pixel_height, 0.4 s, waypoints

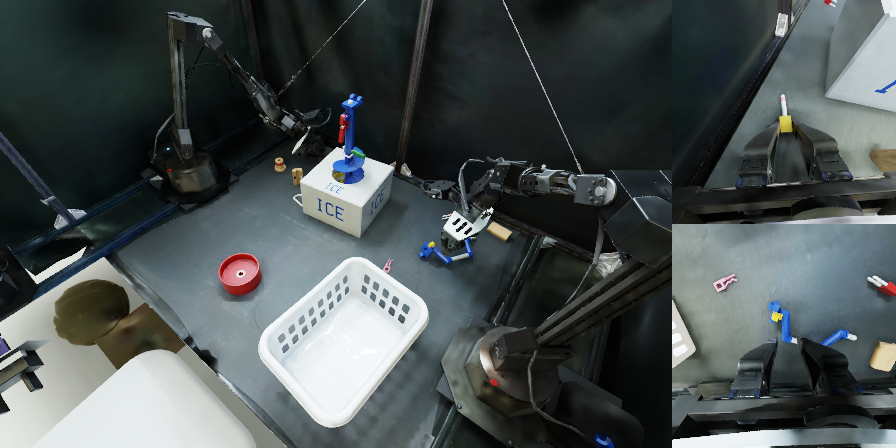R 268 599 480, -20 98 6, 73 10 68, 27. L -34 642 900, 77 61 -20, -25 -1 -97, 17. Camera 654, 0 73 68, 100 0 0

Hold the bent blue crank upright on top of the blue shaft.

R442256026500499500501 L326159012500500500483
